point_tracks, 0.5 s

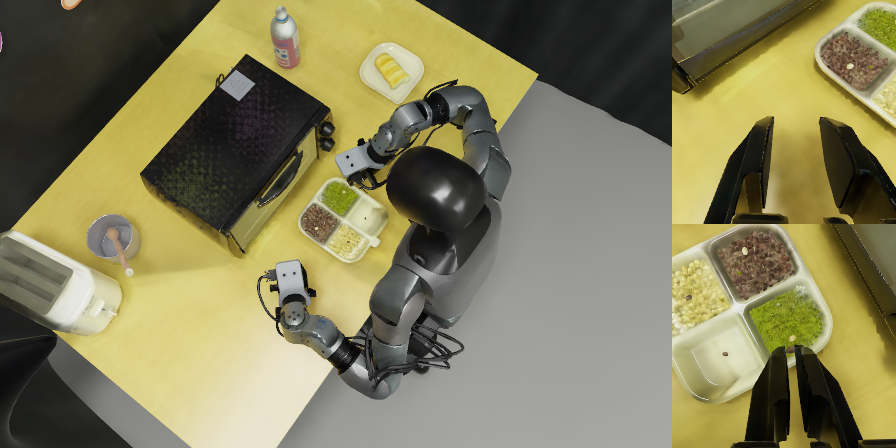R 36 -97 1226, -47 47 74, -43 -86 27, 5. L -96 95 1186, -11 -60 79, 99 -14 4, 30. Camera 1232, 0 -29 -96
0: (380.4, 150.0, 1.137)
1: (354.4, 185.4, 1.222)
2: (349.4, 176.0, 1.229)
10: (294.6, 307.6, 1.091)
11: (303.1, 266.0, 1.186)
12: (280.2, 269.2, 1.185)

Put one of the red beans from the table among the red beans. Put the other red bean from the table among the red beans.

0: (359.8, 172.2, 1.146)
1: (336.5, 204.8, 1.234)
2: (332.6, 197.3, 1.240)
10: (294.6, 307.6, 1.091)
11: (303.2, 266.0, 1.187)
12: (280.2, 269.3, 1.185)
